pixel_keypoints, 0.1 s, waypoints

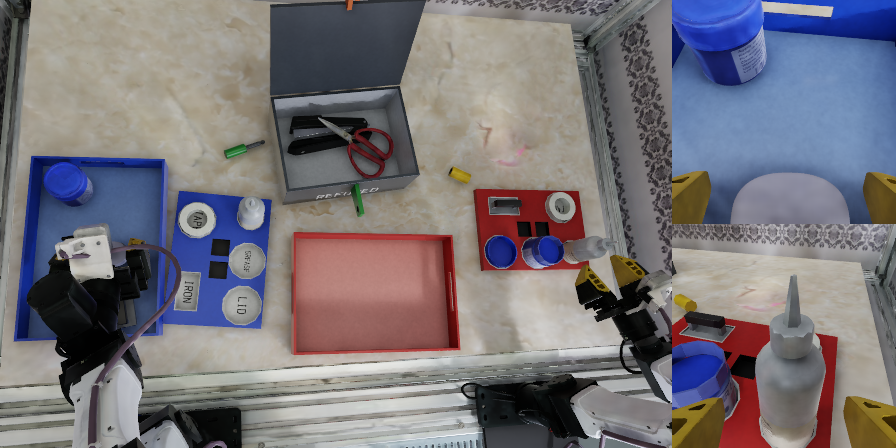R 486 77 891, -33 -88 35, 94 -26 23, 59. L -367 40 775, -25 -64 73, 97 -13 22, 75. Camera 860, 19 -21 -96

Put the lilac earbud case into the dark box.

R799655502745572500782552501 L255608448303538478235551476
